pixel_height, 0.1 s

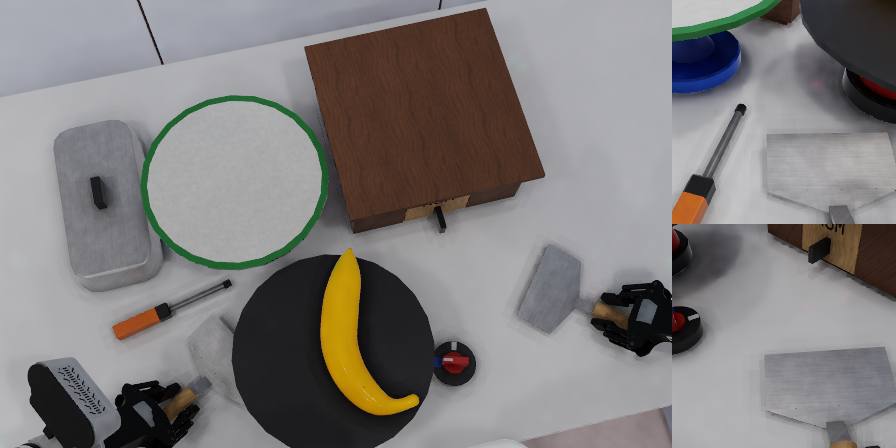R 333 1003 234, -60 74 30, 45 0 89, 29. L -185 1003 125, 52 75 41, 68 -8 -73, 29. Camera 1024, 0 94 33, 100 0 0

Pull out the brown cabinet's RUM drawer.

R613311033499501500501 L174402033500500500501
